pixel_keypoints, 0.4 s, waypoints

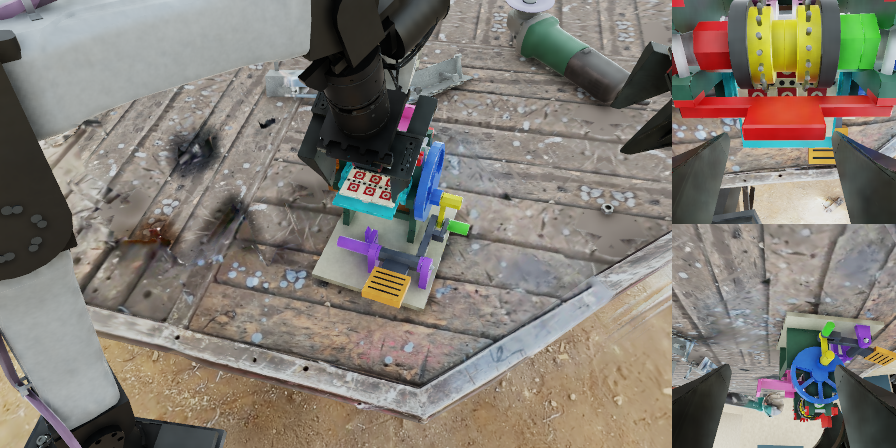R 345 -117 551, -18 57 80, -21 77 -60, 78. L 33 -51 560, 20 32 93, 92 27 -29, 77. Camera 558, -8 -62 -78

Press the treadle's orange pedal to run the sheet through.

R869213501788314498800391503 L517336383551442414525420390
